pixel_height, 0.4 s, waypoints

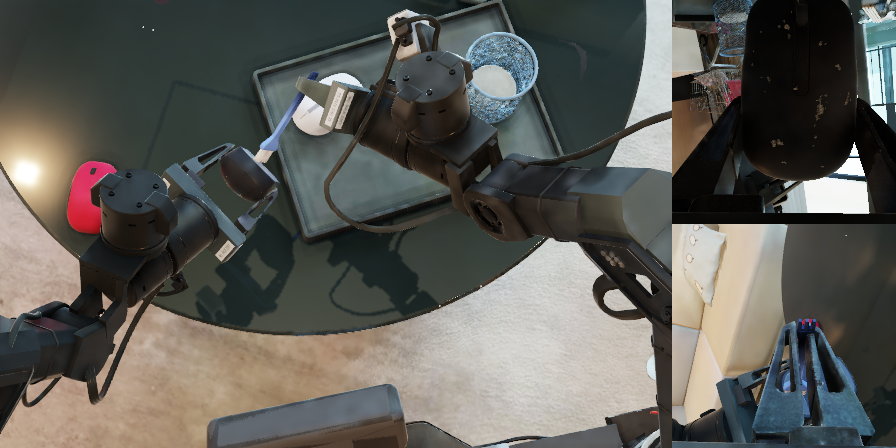R -26 809 329, -74 40 54, 56 81 17, 6. L -95 879 257, 55 51 66, -69 -17 70, 62. Camera 1081, 0 97 23, 100 0 0

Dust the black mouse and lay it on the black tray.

R313091240498499499494 L247177201500500499459
